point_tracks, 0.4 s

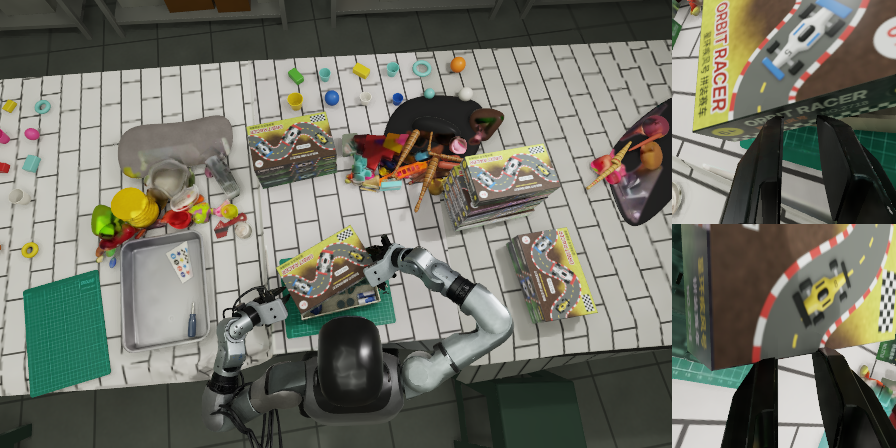R 91 76 991, -56 -4 83, -44 -83 -33, 17. L -131 178 976, 62 -36 70, 36 92 15, 18. Camera 1074, 1 -30 -95
0: (402.9, 258.4, 0.892)
1: (373.6, 258.8, 0.997)
2: (367.8, 247.2, 0.985)
10: (248.9, 317.7, 0.892)
11: (288.0, 299.6, 0.979)
12: (282.3, 286.5, 0.973)

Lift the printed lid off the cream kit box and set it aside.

0: (394.4, 247.8, 0.902)
1: (366.0, 244.2, 1.007)
2: (363.4, 231.5, 0.996)
10: (253.7, 261.9, 0.905)
11: (289.6, 255.6, 1.001)
12: (286.9, 242.1, 0.996)
